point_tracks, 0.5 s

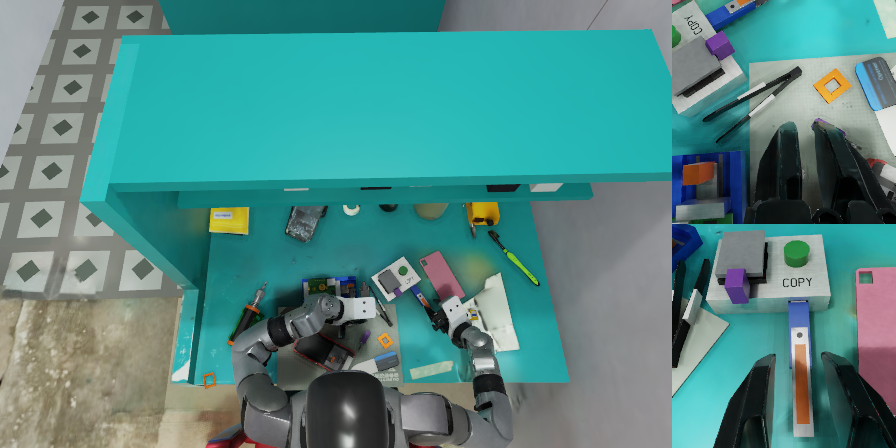R 247 210 1143, -47 -39 80, 83 -49 25, 26. L 69 226 1079, 62 30 72, -3 93 -36, 10. Camera 1188, 1 -39 -92
0: (464.3, 332.5, 1.048)
1: (424.8, 310.3, 1.138)
2: (438.7, 300.7, 1.149)
10: (333.4, 308.6, 0.992)
11: (364.1, 322.9, 1.074)
12: (364.2, 310.7, 1.085)

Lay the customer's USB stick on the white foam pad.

0: (471.6, 346.1, 1.063)
1: (431.5, 319.9, 1.145)
2: (445.4, 310.1, 1.156)
10: (333.4, 308.5, 0.992)
11: (364.1, 322.8, 1.074)
12: (364.2, 310.5, 1.085)
